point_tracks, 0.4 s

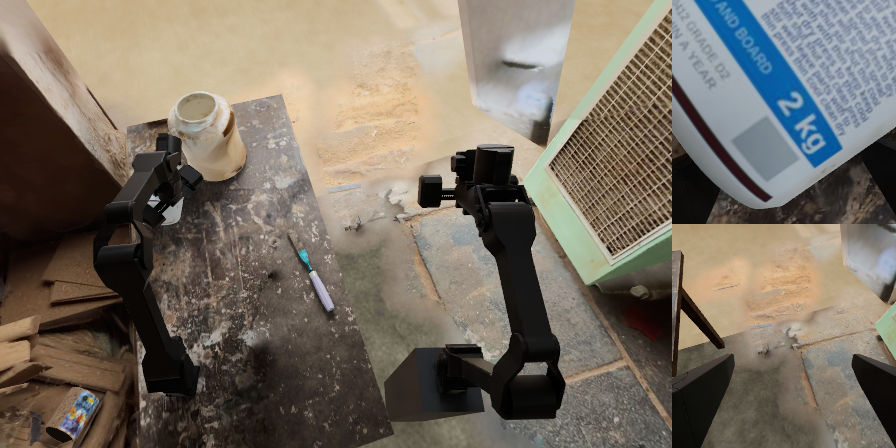R 254 -89 806, -2 -35 94, 100 -2 1, 86. L -445 -48 1033, -32 32 89, 52 -73 45, 86. Camera 943, 0 -49 -87
0: (476.0, 198.5, 0.694)
1: (430.5, 182.7, 0.805)
2: (480.1, 181.8, 0.807)
10: (169.7, 188.3, 0.926)
11: (186.4, 192.8, 1.057)
12: (158.8, 220.3, 1.009)

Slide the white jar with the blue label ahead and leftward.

0: (476.0, 198.4, 0.694)
1: (430.5, 182.7, 0.805)
2: (480.1, 181.8, 0.807)
10: (168.2, 186.9, 0.928)
11: (184.8, 191.0, 1.059)
12: (157.7, 218.7, 1.012)
